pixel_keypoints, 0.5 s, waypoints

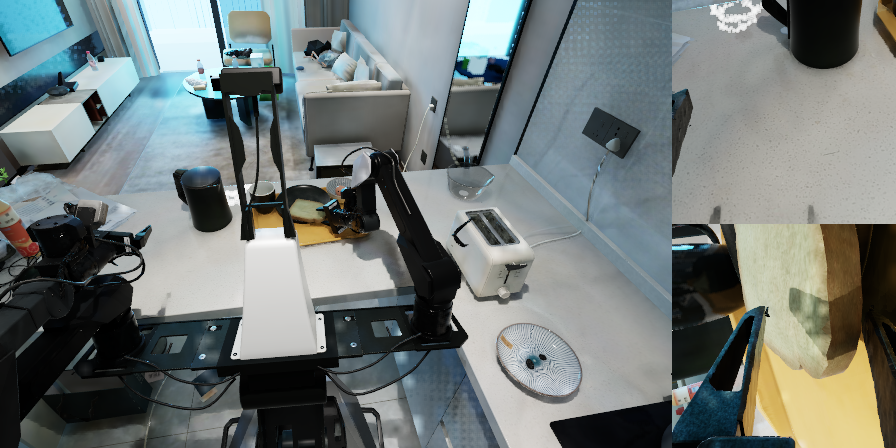R -50 -26 1155, -68 -5 73, 33 87 37, 43. L -464 6 745, -5 -45 89, 99 8 9, 101. Camera 777, 1 -76 -65

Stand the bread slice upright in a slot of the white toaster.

R508491506481479506487499503 L257547500
